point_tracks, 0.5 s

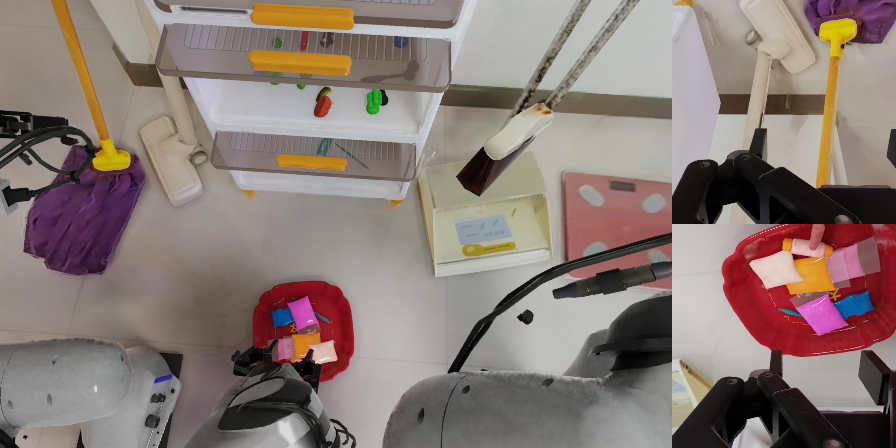R -78 227 792, 20 -17 96, -96 -22 16, 61. L -438 -143 649, 2 -19 98, -100 -7 1, 89. Camera 969, 0 -33 -94
0: (268.6, 387.2, 0.676)
1: (314.1, 358.0, 0.785)
2: (270.8, 345.6, 0.798)
10: (-33.7, 122.5, 0.532)
11: (-1.9, 123.0, 0.650)
12: (72.1, 128.0, 0.649)

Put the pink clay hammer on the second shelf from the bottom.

0: (269.3, 401.8, 0.700)
1: (312.6, 375.5, 0.810)
2: (270.9, 362.2, 0.823)
10: (-33.6, 122.6, 0.532)
11: (-1.9, 123.0, 0.650)
12: (72.3, 128.1, 0.649)
